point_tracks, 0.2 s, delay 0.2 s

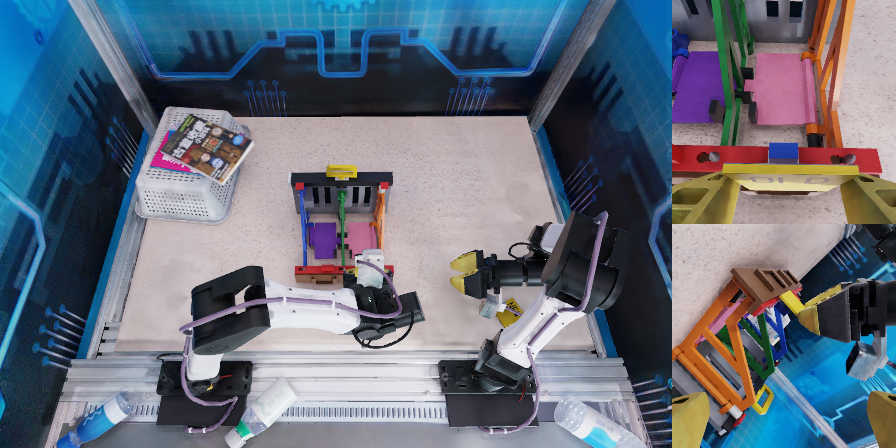R 265 108 913, -96 4 29, -27 30 -91, 79. L 70 112 935, 2 -44 90, 100 -3 -3, 51. Camera 970, -1 -49 -87
0: (514.8, 272.7, 0.878)
1: (456.1, 264.2, 0.959)
2: (455.9, 282.6, 0.868)
10: (369.8, 306.2, 0.827)
11: (382.5, 273.1, 0.934)
12: (351.1, 273.9, 0.936)

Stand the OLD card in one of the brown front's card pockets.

0: (514.8, 272.7, 0.878)
1: (456.1, 264.0, 0.959)
2: (455.9, 282.6, 0.868)
10: (369.1, 306.1, 0.830)
11: (378.8, 273.2, 0.938)
12: (352.3, 273.7, 0.939)
